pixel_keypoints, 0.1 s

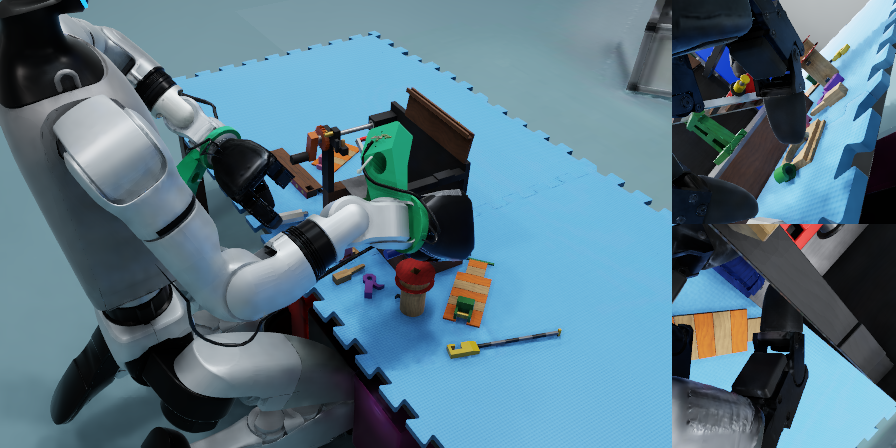R 111 -12 903, -21 12 97, 93 -27 23, 23, tips 6 71 125, 3 103 118, -42 46 51. L -97 -17 1010, 50 56 66, -33 -58 74, 36, tips -6 -67 129, -8 -110 124, -46 -48 60. Camera 655, 0 -79 -62

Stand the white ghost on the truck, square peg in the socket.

R613465499564493498597479500t500500500i500500500m500500500 L391407513431468511439496514t500501500i500500500
